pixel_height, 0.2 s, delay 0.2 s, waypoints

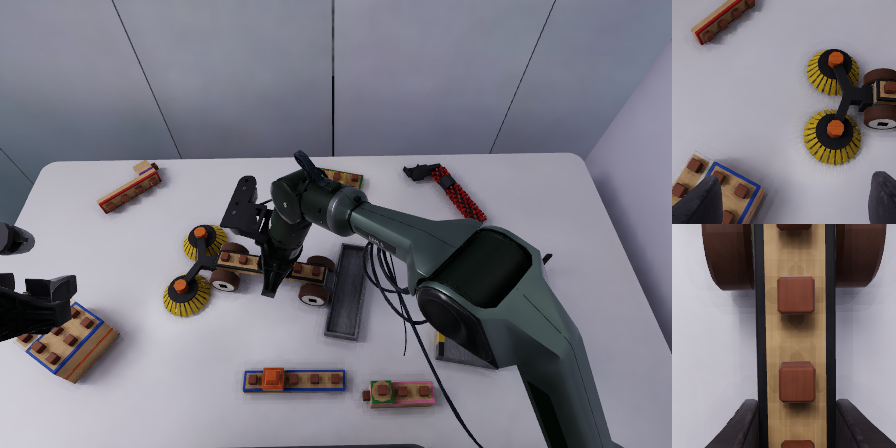R -106 643 342, -27 96 5, 17 0 99, 31. L -332 427 202, 4 71 70, 100 -2 -4, 66. Camera 704, 0 83 55, 100 0 0

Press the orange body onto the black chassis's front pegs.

R273264062500500501515 L035285278499501500501
